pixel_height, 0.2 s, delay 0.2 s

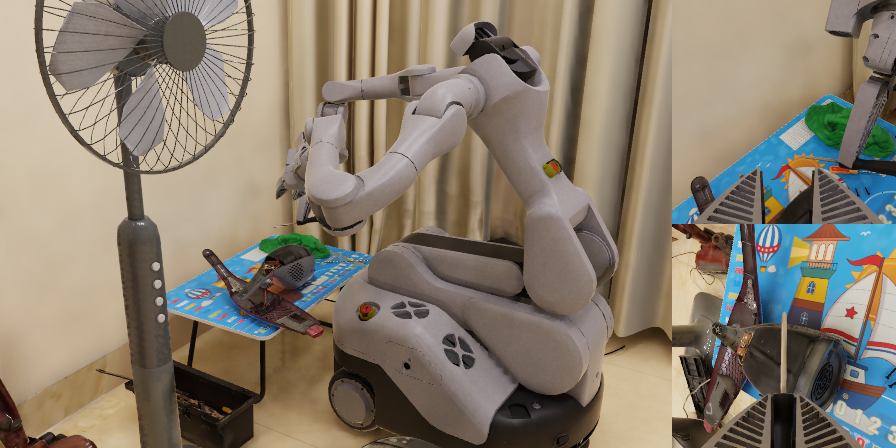R -99 688 1940, -26 78 -57, 21 62 76, 15. L -132 582 1823, -36 60 71, 93 16 34, 38. Camera 875, 0 34 94, 100 0 0

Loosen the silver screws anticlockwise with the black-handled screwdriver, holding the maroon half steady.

R297216192486532493485 L287195293500500500502
